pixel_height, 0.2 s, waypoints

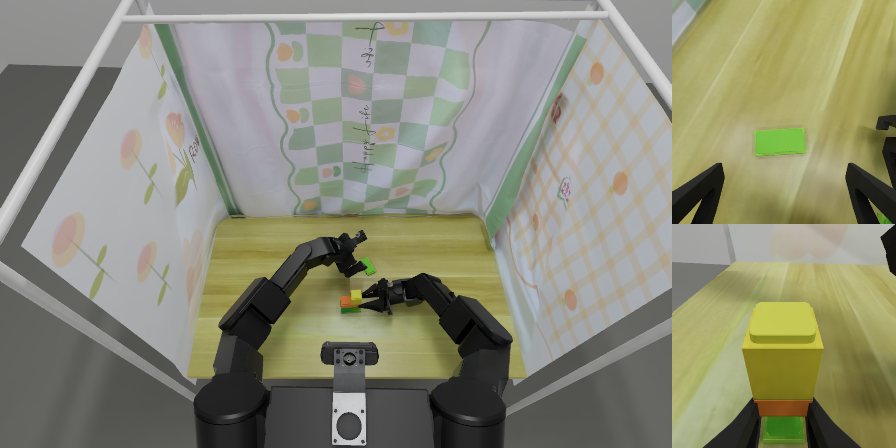R 55 1197 514, -97 24 -8, -8 0 100, 28. L 51 1140 642, 63 73 27, 38 1 -93, 82. Camera 1249, -2 83 56, 100 2 0

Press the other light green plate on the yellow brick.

R361301052500500500472 L359261084498497499501
